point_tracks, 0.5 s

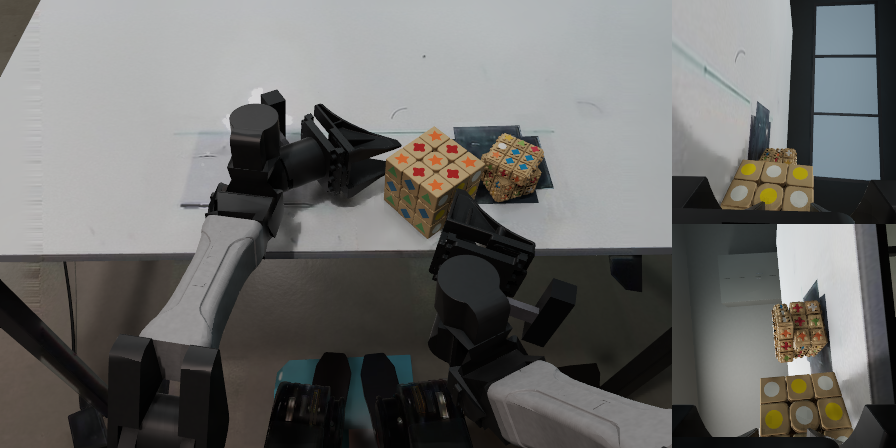R 149 -19 705, 35 -70 62, -8 64 76, 42. L 72 -90 761, 86 -36 37, 7 -62 -78, 40. Camera 629, -1 -59 -81
0: (431.5, 282.1, 0.630)
1: (461.6, 192.0, 0.681)
2: (449.7, 224.9, 0.728)
10: (311.8, 187.4, 0.716)
11: (392.9, 141.0, 0.737)
12: (386.4, 172.5, 0.784)

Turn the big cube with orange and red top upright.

0: (428.3, 275.4, 0.633)
1: (458.8, 185.9, 0.683)
2: (446.8, 218.6, 0.731)
10: (313.3, 198.1, 0.731)
11: (392.2, 153.5, 0.757)
12: (385.5, 185.2, 0.802)
